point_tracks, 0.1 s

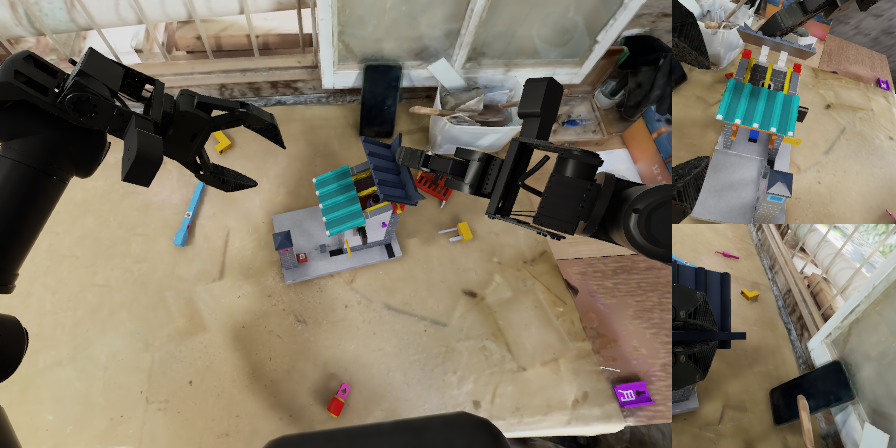R 108 -111 610, -60 -32 74, 76 7 65, 8. L -97 -90 590, 75 29 60, -62 63 47, 79. Camera 718, 0 -40 -91
0: (465.3, 171.5, 0.521)
1: (396.9, 154.1, 0.601)
2: (408.0, 157.4, 0.619)
10: (201.0, 133.7, 0.518)
11: (258.1, 188.1, 0.613)
12: (292.3, 143.9, 0.566)

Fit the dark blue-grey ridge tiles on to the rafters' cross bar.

0: (464.1, 173.1, 0.526)
1: (398.0, 156.2, 0.608)
2: (405.9, 158.5, 0.621)
10: (201.2, 133.8, 0.518)
11: (258.2, 188.2, 0.613)
12: (292.4, 144.0, 0.567)
